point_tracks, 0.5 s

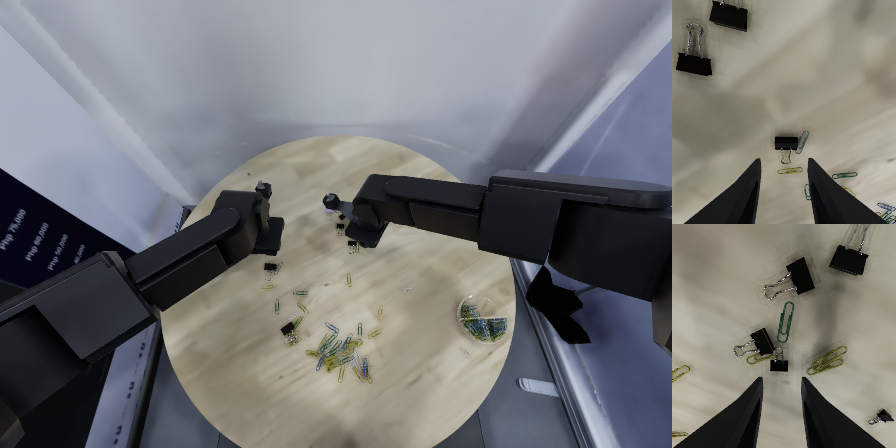R 70 34 683, 1 48 88, 49 -77 42, 29. L -151 55 636, 1 47 88, 100 7 -5, 36. Base. Camera 645, -1 -49 -87
0: (371.4, 211.5, 0.578)
1: (361.7, 247.4, 0.672)
2: (371.3, 230.5, 0.693)
10: (250.0, 223.2, 0.530)
11: (278.0, 250.9, 0.634)
12: (252.1, 249.0, 0.637)
base: (0.000, 0.000, 0.000)

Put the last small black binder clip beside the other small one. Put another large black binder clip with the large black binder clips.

0: (371.5, 211.5, 0.578)
1: (361.6, 247.5, 0.672)
2: (371.4, 230.4, 0.693)
10: (250.4, 229.7, 0.543)
11: (277.9, 255.2, 0.648)
12: (251.9, 253.0, 0.651)
